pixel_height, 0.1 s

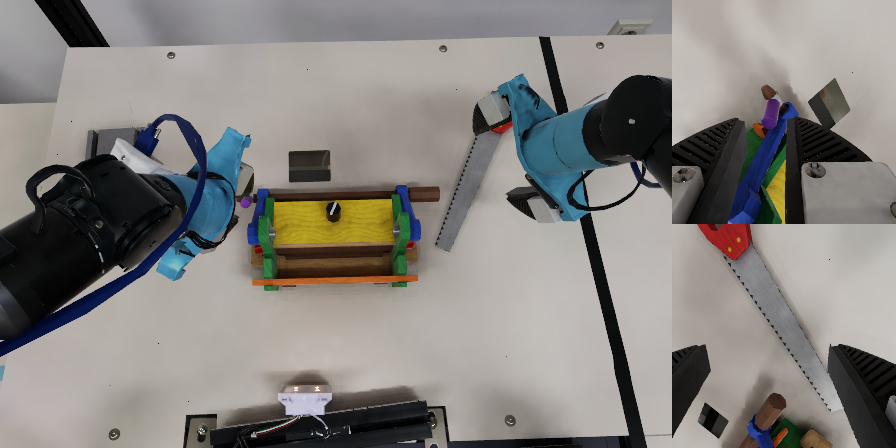R 209 528 277, -14 92 35, 47 38 -80, 84. L -119 524 217, 12 90 41, 48 -42 77, 27. Camera 619, 0 94 34, 100 0 0

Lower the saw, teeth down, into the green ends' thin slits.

R508144082504485479501 L236204095500501499501
